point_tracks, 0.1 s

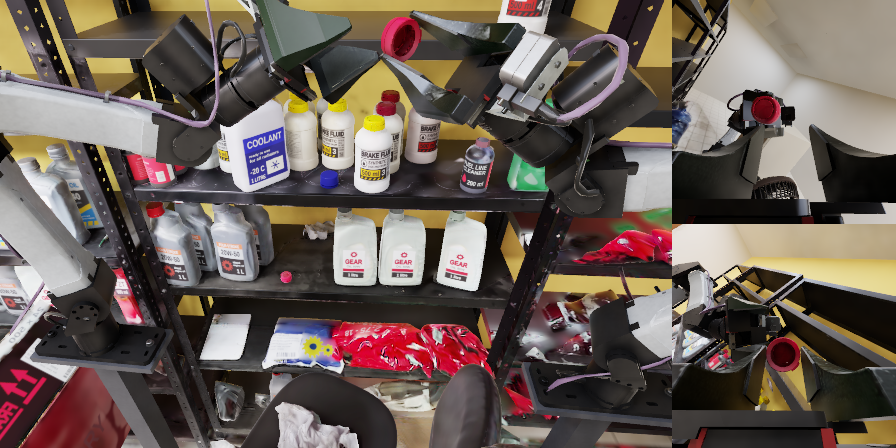R 75 -193 425, -82 -50 -29, 56 -81 -18, 47. L 18 -193 426, 82 -39 -41, -49 -11 -87, 62. Camera 460, -1 -81 -59
0: (487.7, 107.3, 0.459)
1: (388.8, 69.4, 0.431)
2: (426.0, 12.8, 0.419)
10: (268.0, 100.8, 0.475)
11: (334.3, 21.0, 0.391)
12: (369.1, 59.9, 0.461)

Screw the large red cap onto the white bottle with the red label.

0: (483.9, 103.6, 0.448)
1: (399.3, 41.6, 0.406)
2: (413.2, 22.0, 0.401)
10: (267.9, 100.7, 0.475)
11: (334.3, 20.9, 0.391)
12: (369.0, 59.6, 0.461)
